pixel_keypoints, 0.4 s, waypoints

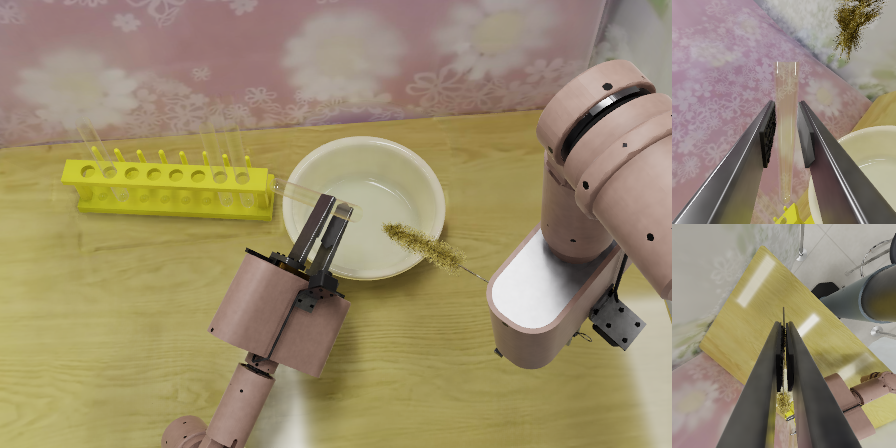R 203 92 625, 23 45 86, -68 71 -19, 2. L -3 -15 811, 42 -90 11, 71 41 57, 19. Camera 951, 0 -46 -89

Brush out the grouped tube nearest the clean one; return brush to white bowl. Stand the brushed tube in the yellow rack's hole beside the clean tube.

R702536621693593609684614609 L403590492437447498417436511
